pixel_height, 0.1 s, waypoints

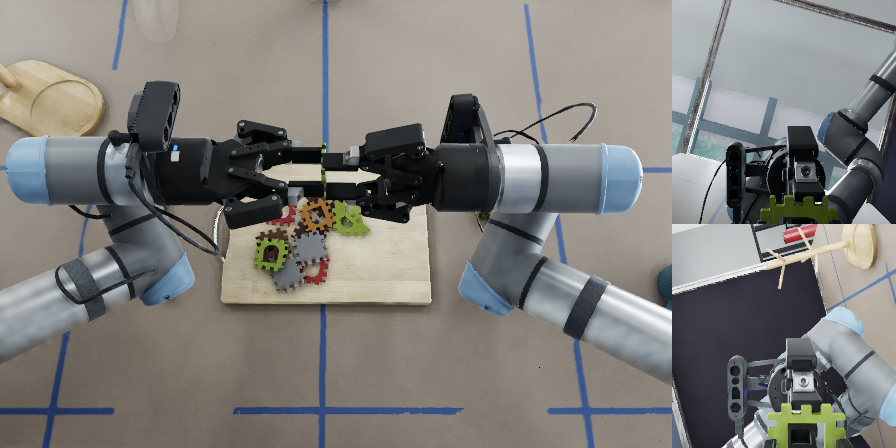R 0 510 244, -100 0 0, 0 96 -26, 47. L -18 511 251, 100 -1 0, -1 -26 -97, 47. Camera 815, 1 94 35, 100 -1 0

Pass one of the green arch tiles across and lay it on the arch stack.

R337179305501499499514 L306172303499500501488
